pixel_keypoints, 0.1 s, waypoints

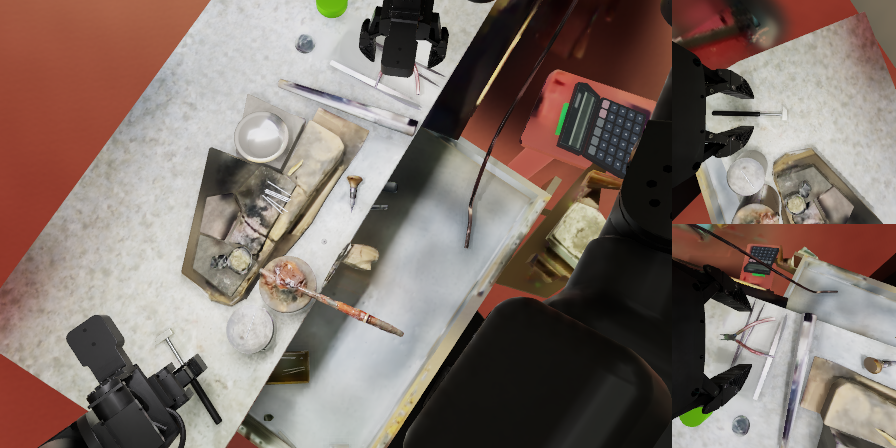R 120 -300 918, 6 22 97, -98 -15 10, 95. L -249 242 785, -8 10 99, 80 -58 13, 52. Camera 875, 0 -20 -98

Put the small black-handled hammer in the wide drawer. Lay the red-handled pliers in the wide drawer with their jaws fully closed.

R570203514594266512536256512 L325750522361711517332743520
